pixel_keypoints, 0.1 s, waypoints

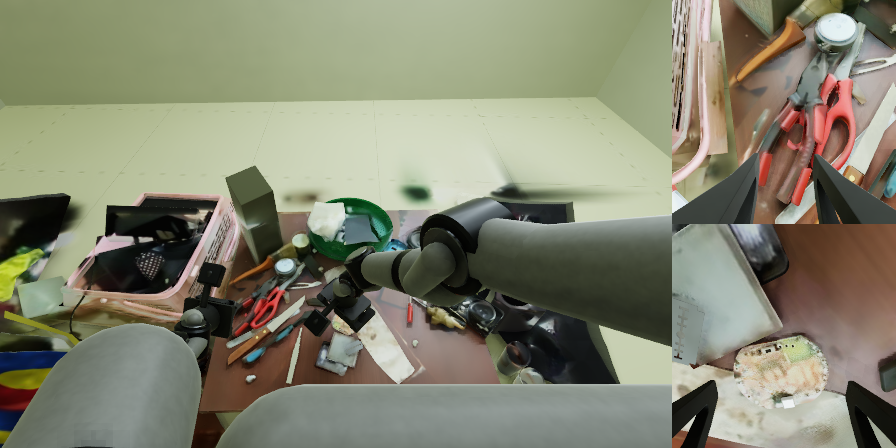R 22 227 808, 1 70 71, -71 -50 50, 82. L -243 183 744, 14 -3 99, 98 15 -14, 34. Base. Camera 770, 0 -69 -72

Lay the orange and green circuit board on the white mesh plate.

R510600505524658507495623502 L362647499405626498380618500 B500500500
